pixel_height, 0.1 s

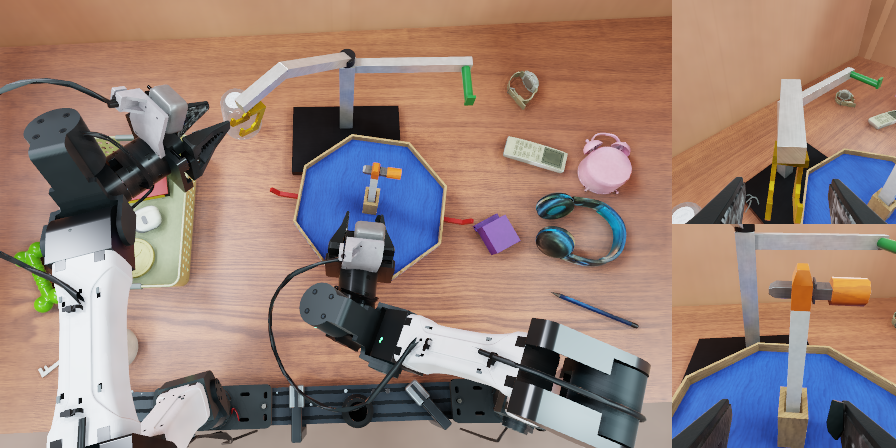R 36 723 245, 12 14 98, 99 -1 -12, 52. L -171 557 332, 68 21 70, 72 -1 -70, 40. Camera 895, -1 95 32, 100 1 0

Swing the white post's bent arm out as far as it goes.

R365221173500500500501 L212119338500500500499
